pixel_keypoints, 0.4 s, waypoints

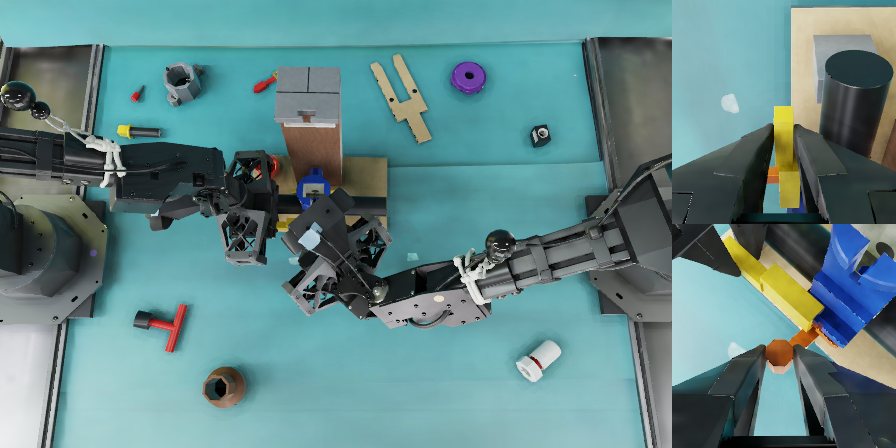R -33 29 733, -45 -29 85, 74 -65 18, 13. L -97 0 748, 20 26 94, 3 -96 26, 9. Camera 784, -2 -26 -96

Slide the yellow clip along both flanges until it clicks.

R517576502472537503482524500 L415464498445492496444511499
